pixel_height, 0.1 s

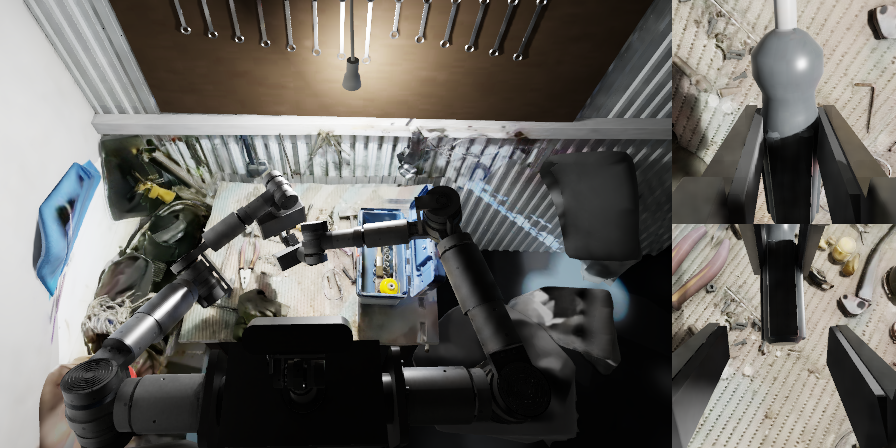R -134 1140 638, -30 79 54, 87 0 49, 39. L -165 1167 693, 1 100 -1, 87 0 49, 18. Camera 1319, 0 84 54, 100 -1 0

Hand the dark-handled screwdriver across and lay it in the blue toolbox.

R292249179500500500499 L285238157500500500482
